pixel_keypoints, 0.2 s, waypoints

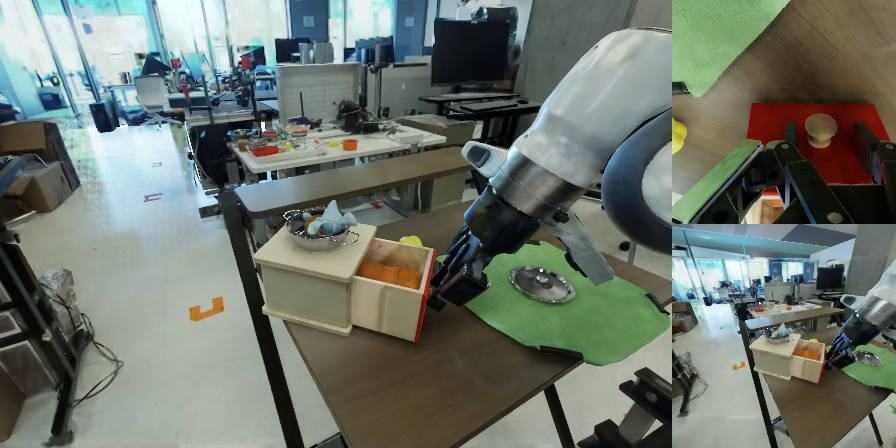R 147 97 470, -38 74 56, -35 44 -82, 46. Camera 369, -3 -89 -46

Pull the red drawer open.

R694473414633559428630597428
